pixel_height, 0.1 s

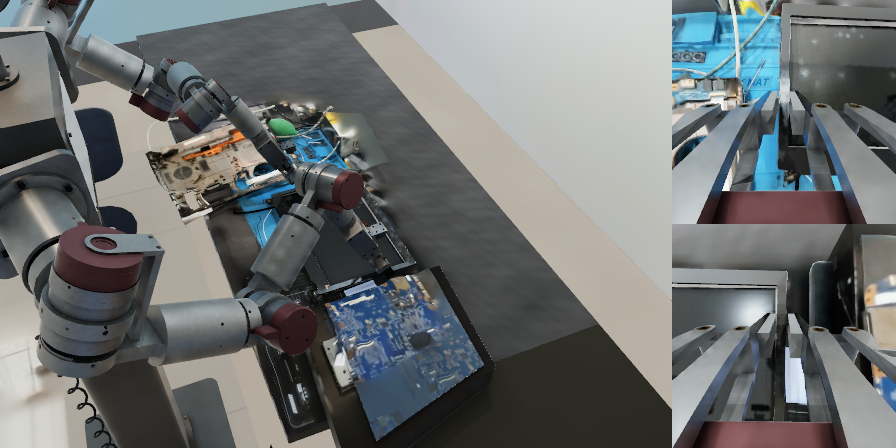R 107 1014 889, 44 88 18, 39 -1 -92, 14. L -89 1014 1170, 45 87 18, 40 -2 -92, 14. Camera 1054, 0 70 71, 100 0 0

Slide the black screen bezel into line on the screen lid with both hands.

R385268037500501500486 L301185036500501500486
